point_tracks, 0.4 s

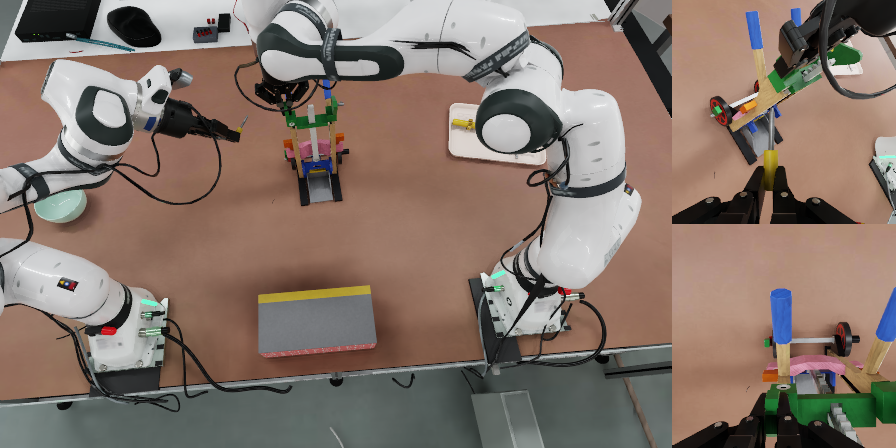R -125 -290 977, 2 41 91, 99 -13 4, 11. L -240 -203 898, 69 11 71, 70 13 -70, 11. Camera 1050, -1 -42 -91
0: (278.8, 72.2, 0.868)
1: (280.1, 109.6, 0.976)
2: (292.3, 108.1, 0.977)
10: (182.0, 121.0, 0.813)
11: (236.1, 136.3, 0.887)
12: (229.2, 136.6, 0.909)

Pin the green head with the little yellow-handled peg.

0: (278.9, 72.2, 0.868)
1: (282.3, 109.3, 0.976)
2: (290.3, 108.4, 0.977)
10: (221.9, 145.0, 0.808)
11: (272.4, 147.0, 0.883)
12: (267.6, 150.0, 0.898)
